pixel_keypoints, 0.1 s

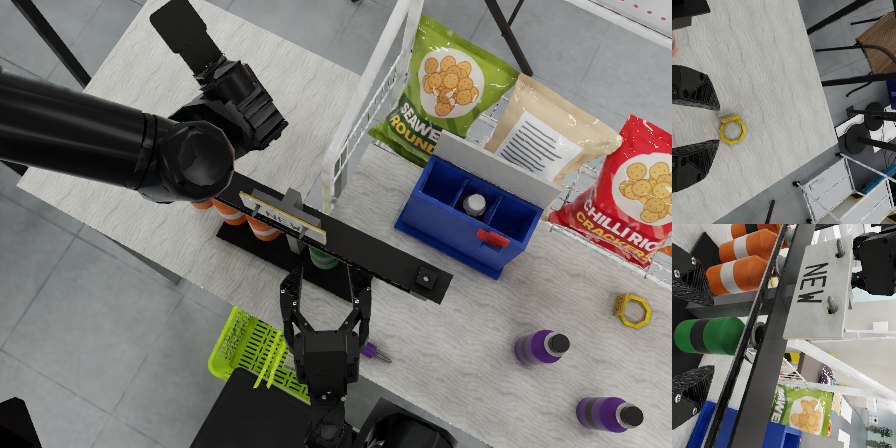R -15 58 866, -3 -77 64, 100 -3 0, 63. L -164 -185 885, -27 -26 93, 79 -61 7, 33. Camera 975, 0 -26 -96

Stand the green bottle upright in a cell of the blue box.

R490648519461538517516536517 L395315500399290500372321500
